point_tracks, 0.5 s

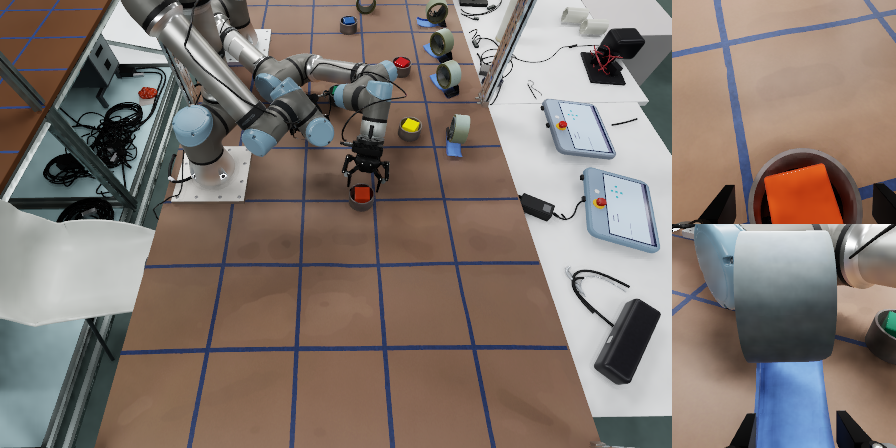R -104 -357 1226, -20 -36 91, 94 -33 7, 54. L 86 -109 1131, -14 92 37, -97 -20 13, 88. Camera 989, -1 -50 -86
0: (310.6, 125.8, 1.117)
1: (296.2, 125.6, 1.224)
2: (316.1, 119.0, 1.229)
10: (369.0, 153.4, 1.086)
11: (346.3, 187.2, 1.138)
12: (379.2, 193.4, 1.124)

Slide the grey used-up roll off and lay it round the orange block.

0: (310.6, 125.8, 1.117)
1: (301.6, 123.8, 1.225)
2: (310.7, 120.8, 1.228)
10: (370.0, 151.5, 1.083)
11: (347.2, 185.5, 1.135)
12: (380.2, 191.6, 1.122)
